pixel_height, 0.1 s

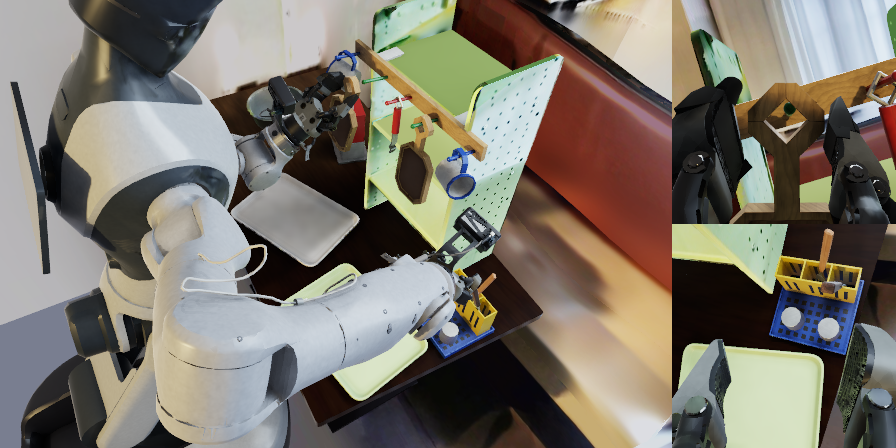R 210 762 537, 44 63 64, 68 23 -70, 65. L 19 600 859, 77 -59 23, 47 28 -84, 44. Camera 1077, 0 76 65, 100 0 0

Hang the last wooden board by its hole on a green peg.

R454271315500500500501 L350085483499499498456
